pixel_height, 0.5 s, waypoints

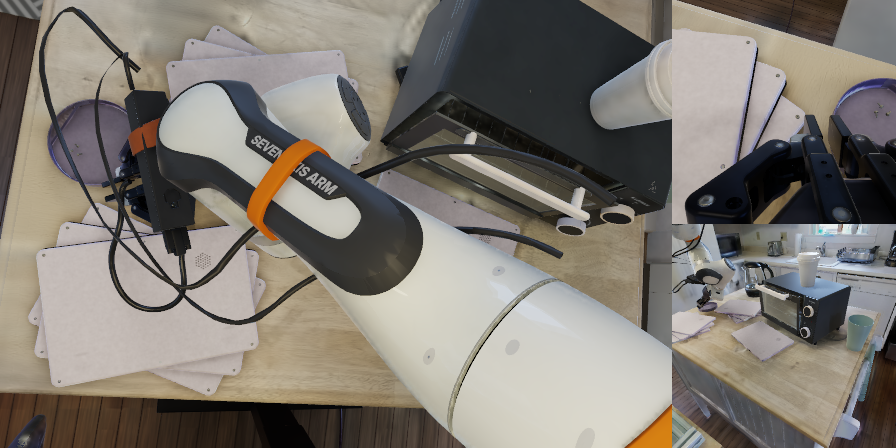R -107 685 95, -72 67 -17, -24 -2 97, 14. Camera 735, 26 96 8, 97 -26 0

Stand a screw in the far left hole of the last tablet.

R125199058500502492501
